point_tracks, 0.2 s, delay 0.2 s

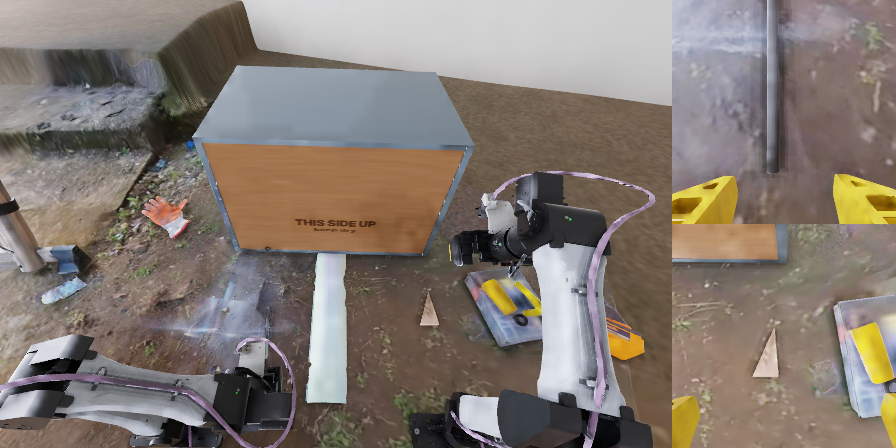R 312 63 627, -1 23 97, 100 -1 2, 94. L -177 354 697, -1 8 100, 100 -7 2, 49. Camera 807, 0 -67 -74
0: (515.8, 243.8, 0.510)
1: (455.0, 253.6, 0.626)
2: (508.0, 253.0, 0.628)
10: (247.1, 398.7, 0.577)
11: (276.3, 371.6, 0.698)
12: (247.2, 373.9, 0.696)

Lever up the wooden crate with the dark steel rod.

0: (515.8, 243.9, 0.510)
1: (455.0, 253.6, 0.626)
2: (508.0, 253.0, 0.628)
10: (247.0, 395.6, 0.588)
11: (274.3, 367.8, 0.709)
12: (246.0, 369.3, 0.707)
